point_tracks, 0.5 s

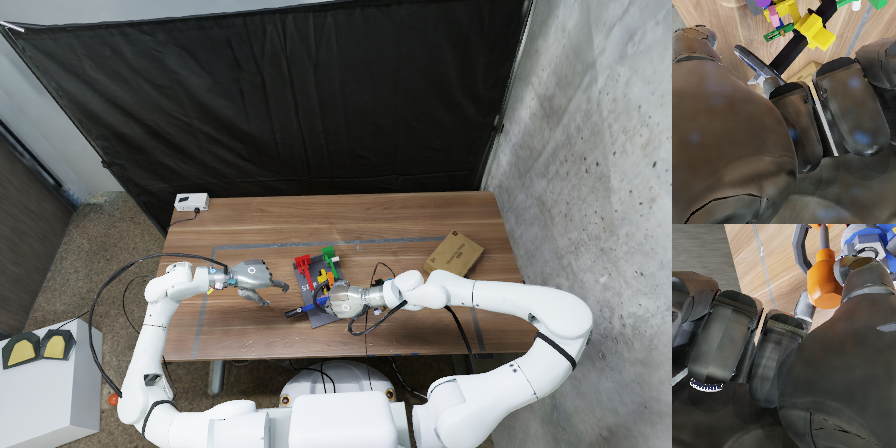R 9 222 1168, -22 -18 96, 97 -18 18, 22, tips -40 -149 230, -39 -181 233, -13 -144 130, 6 -146 130, 25 -150 123. L -189 222 1181, 31 53 79, 78 -62 11, 50, tips -40 134 237, -40 193 237, -12 143 138, 9 144 134, 28 149 125. Camera 1391, -2 -56 -83
0: (348.6, 312.7, 1.053)
1: (332.2, 298.2, 1.164)
2: (345.6, 295.3, 1.172)
3: (-0.040, -0.149, 0.230)
4: (-0.039, -0.181, 0.233)
5: (-0.013, -0.144, 0.130)
6: (0.006, -0.146, 0.130)
7: (0.025, -0.150, 0.123)
10: (256.2, 279.7, 1.086)
11: (283.6, 288.7, 1.184)
12: (265.6, 303.2, 1.177)
13: (-0.040, 0.134, 0.237)
14: (-0.040, 0.193, 0.237)
15: (-0.012, 0.143, 0.138)
16: (0.009, 0.144, 0.134)
17: (0.028, 0.149, 0.125)

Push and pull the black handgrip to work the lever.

0: (348.1, 311.9, 1.057)
1: (335.3, 296.7, 1.171)
2: (341.6, 295.3, 1.174)
3: (-0.040, -0.148, 0.230)
10: (256.2, 279.7, 1.086)
11: (283.7, 288.7, 1.184)
12: (265.5, 303.2, 1.177)
